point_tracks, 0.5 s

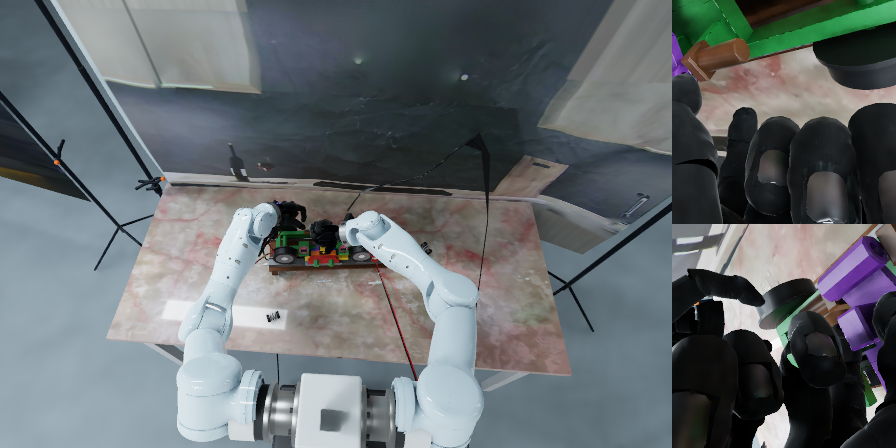R -45 47 1286, -4 5 100, 100 0 4, 11, tips -22 -130 201, -1 -151 184, -6 -127 125, 12 -123 117, 18 -112 91. L -116 1 1284, 68 51 53, -8 -67 74, 29, tips -11 128 210, 7 154 200, 4 121 123, 13 120 110, 29 119 94. Camera 1274, 0 -54 -84
0: (323.2, 237.0, 1.166)
1: (318.7, 237.3, 1.285)
2: (327.5, 237.3, 1.286)
3: (-0.022, -0.130, 0.201)
4: (-0.001, -0.151, 0.184)
5: (-0.006, -0.127, 0.125)
6: (0.012, -0.123, 0.117)
7: (0.018, -0.112, 0.091)
10: (276.8, 206.2, 1.221)
11: (302.9, 219.7, 1.303)
12: (303.1, 229.2, 1.266)
13: (-0.011, 0.128, 0.210)
14: (0.007, 0.154, 0.200)
15: (0.004, 0.121, 0.123)
16: (0.013, 0.120, 0.110)
17: (0.029, 0.119, 0.094)

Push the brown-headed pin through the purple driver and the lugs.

0: (323.2, 236.9, 1.166)
1: (320.2, 237.3, 1.285)
2: (325.9, 237.3, 1.286)
5: (-0.007, -0.127, 0.124)
10: (281.4, 211.9, 1.245)
11: (306.8, 224.8, 1.327)
12: (307.0, 234.5, 1.289)
13: (-0.010, 0.128, 0.210)
17: (0.028, 0.119, 0.094)
